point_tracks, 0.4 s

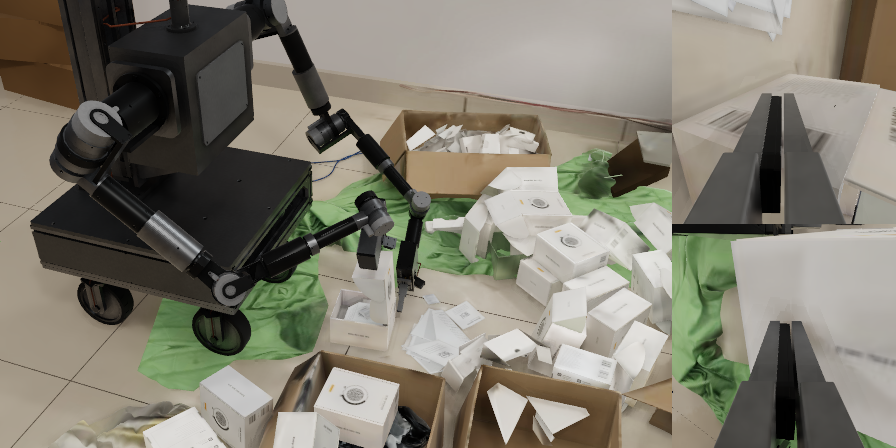R 102 75 1911, 12 43 89, -19 89 -41, 0. L 173 223 2029, -21 88 -42, -12 -45 -89, 0. Camera 1387, 0 -83 -56
0: (372.3, 233.7, 1.804)
1: (376.7, 250.0, 1.915)
2: (375.4, 257.2, 1.907)
10: (407.6, 266.5, 2.079)
11: (400.0, 305.7, 2.020)
12: (400.4, 308.3, 2.037)

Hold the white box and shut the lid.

0: (363.1, 235.7, 1.814)
1: (367.9, 252.2, 1.925)
2: (366.5, 259.3, 1.917)
10: (406.7, 266.8, 2.082)
11: (399.6, 305.9, 2.022)
12: (399.9, 308.5, 2.039)
